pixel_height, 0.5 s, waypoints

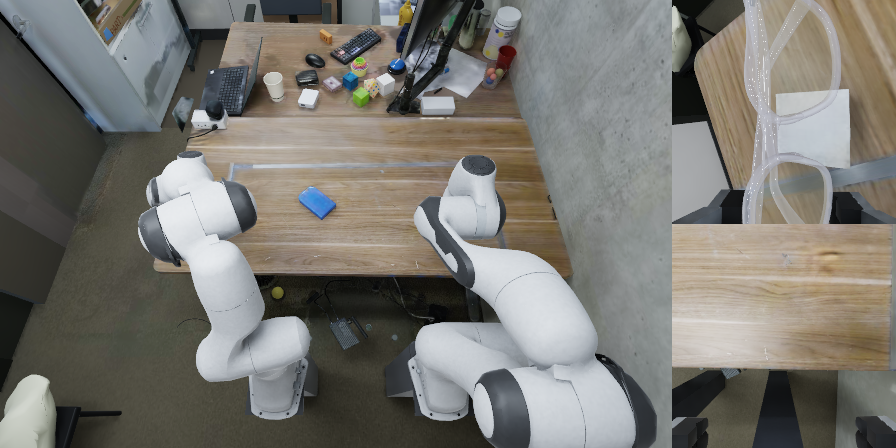R 299 896 450, 3 100 -2, 100 -3 1, 78. L -482 1097 564, -12 92 -38, 40 40 83, 42. Camera 1192, -2 89 46, 100 2 0

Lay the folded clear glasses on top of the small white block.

L205228082501500501498
